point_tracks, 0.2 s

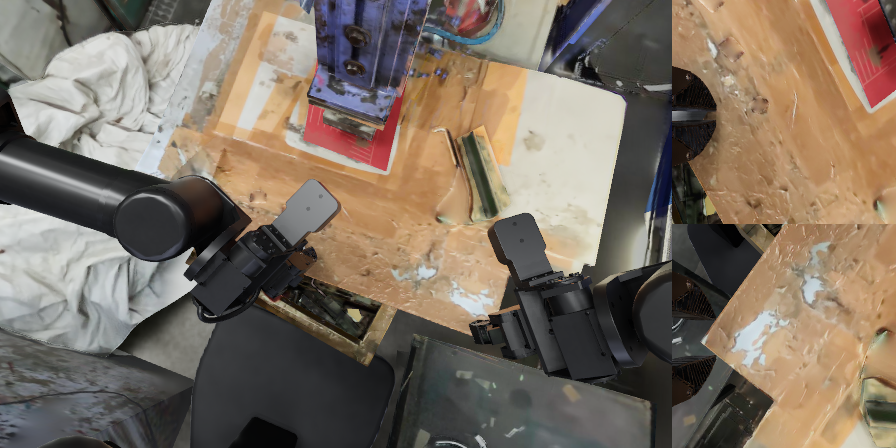R 232 149 683, -1 20 98, 96 -29 7, 32. L -53 42 734, 24 -5 97, 68 72 -14, 8. Camera 760, 1 -20 -98
0: (526.8, 326.0, 0.565)
1: (476.8, 330.2, 0.681)
2: (509.5, 319.7, 0.684)
10: (274.4, 259.4, 0.618)
11: (308.3, 256.7, 0.732)
12: (296.5, 244.1, 0.736)

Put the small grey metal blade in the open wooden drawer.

0: (526.8, 326.0, 0.565)
1: (476.6, 330.3, 0.681)
2: (509.7, 319.6, 0.684)
10: (287.2, 279.8, 0.611)
11: (318.5, 273.3, 0.726)
12: (310.3, 263.6, 0.729)
